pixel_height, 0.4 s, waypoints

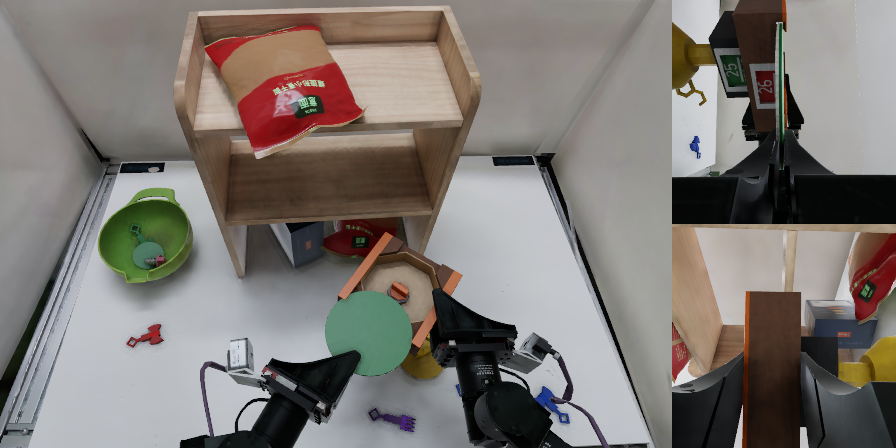R 172 600 266, -2 1 100, 1 100 -1, 40. L 27 588 175, 49 -2 87, -2 -100 -1, 4. Camera 831, 1 83 56, 100 -2 0

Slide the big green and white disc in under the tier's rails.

R440302231500499500460 L360343241499502499496
